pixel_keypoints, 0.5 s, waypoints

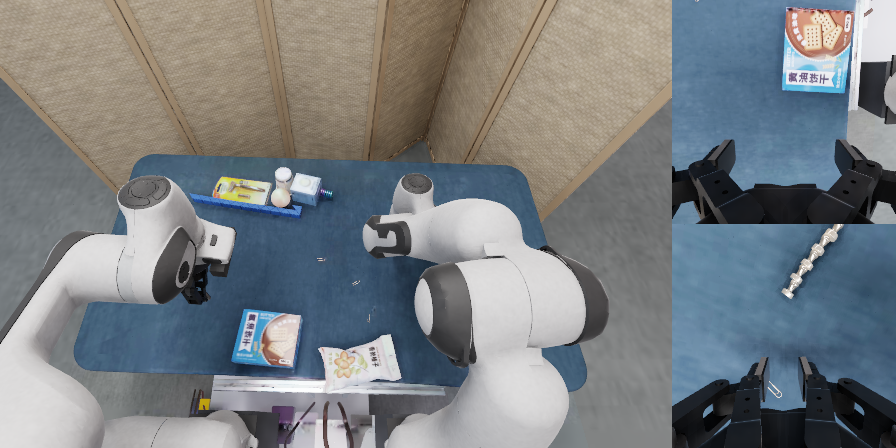R 186 67 1087, 2 49 87, 32 83 -47, 26. L -275 117 780, -3 50 87, -6 86 -50, 85. Camera 1034, 0 -48 -88

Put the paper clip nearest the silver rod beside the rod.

R553511514544533508554543518
